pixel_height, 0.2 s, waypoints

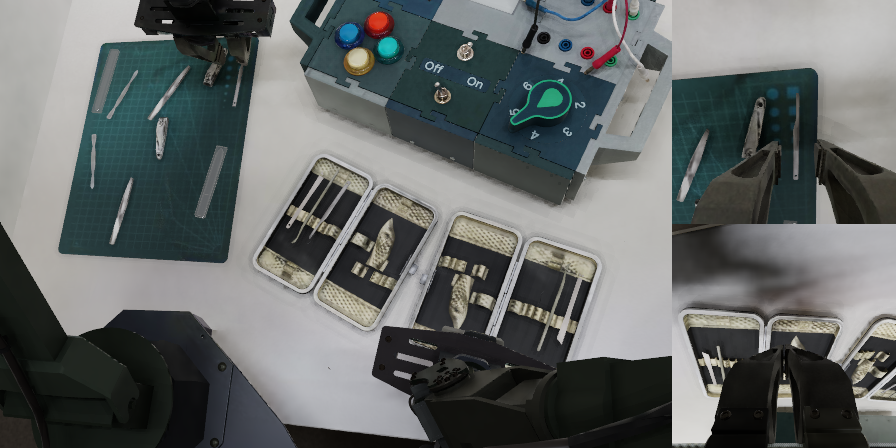R 5 660 71, 1 96 29, -96 -7 27, 0. L -255 675 427, 0 100 0, 99 0 -15, 21. Camera 712, -18 94 29, 98 18 0

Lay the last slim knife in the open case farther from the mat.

R468350052500500500500 L234067026499501500501
